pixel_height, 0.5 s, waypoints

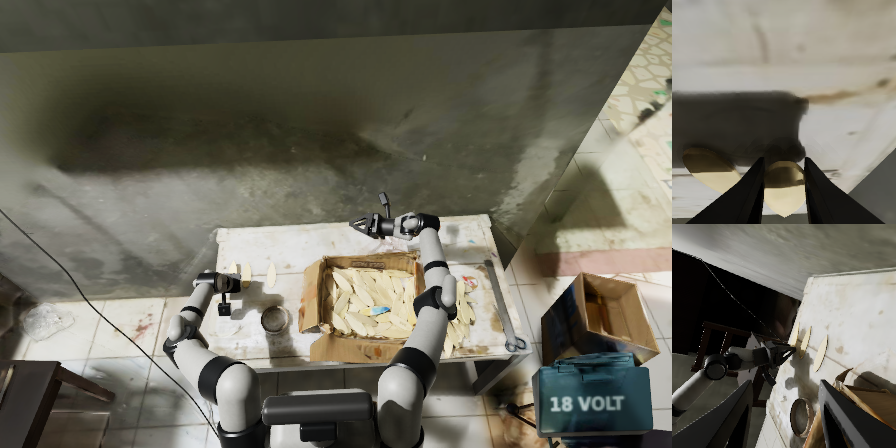R 37 1076 739, -92 27 27, 35 88 33, 42. L -409 1316 654, -3 90 43, -100 -2 -4, 25. Camera 1332, -2 82 57, 100 2 0

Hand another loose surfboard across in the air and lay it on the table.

R355225255500500500501 L233284016500502498496
